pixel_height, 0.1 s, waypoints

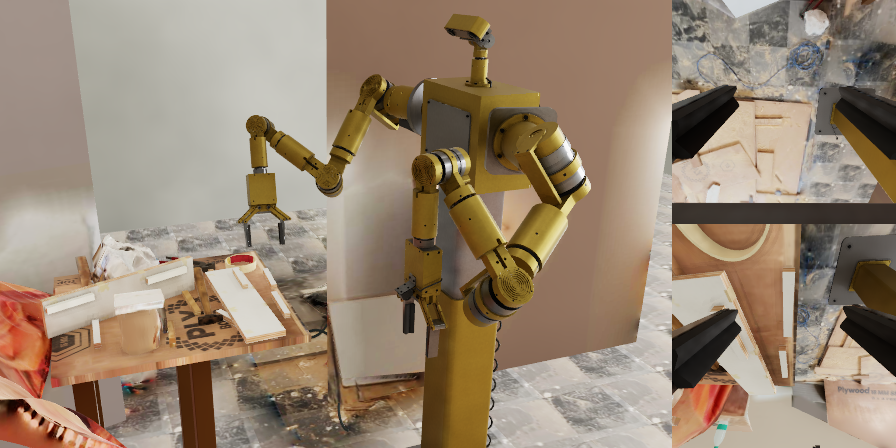R -212 791 1954, 8 93 -37, 94 5 33, 91. L 172 728 1257, 0 100 -2, -34 2 94, 91. Camera 880, 0 34 94, 100 0 0

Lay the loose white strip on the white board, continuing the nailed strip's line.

R268250086497505495500 L420347151500500500500
